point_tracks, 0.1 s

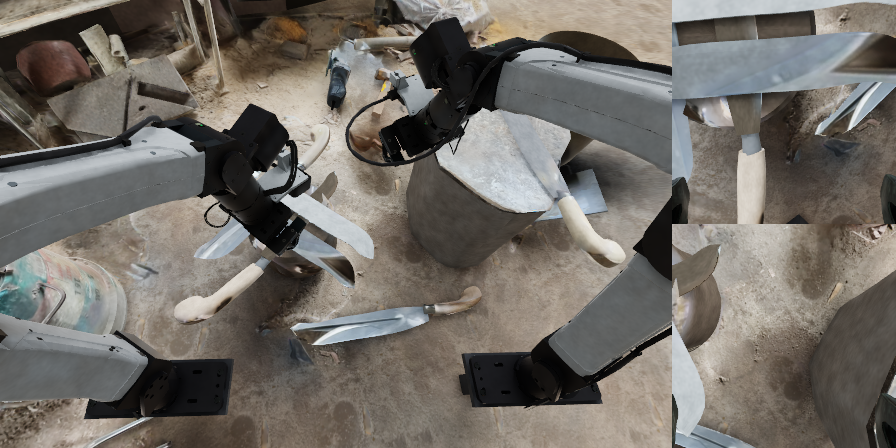R 139 -150 601, -17 11 98, 88 -43 20, 96. L -114 5 566, 13 35 93, 77 55 -32, 97. Camera 820, 3 -49 -87
0: (439.2, 118.4, 0.484)
1: (382.5, 157.5, 0.589)
2: (433.1, 134.9, 0.613)
10: (246.4, 199.2, 0.455)
11: (296.5, 245.5, 0.547)
12: (250.8, 209.6, 0.585)

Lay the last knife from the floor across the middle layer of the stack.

0: (459.6, 119.5, 0.488)
1: (400.4, 160.5, 0.593)
2: (451.3, 139.8, 0.617)
10: (264.9, 210.9, 0.465)
11: (309.1, 256.0, 0.558)
12: (264.3, 217.7, 0.595)
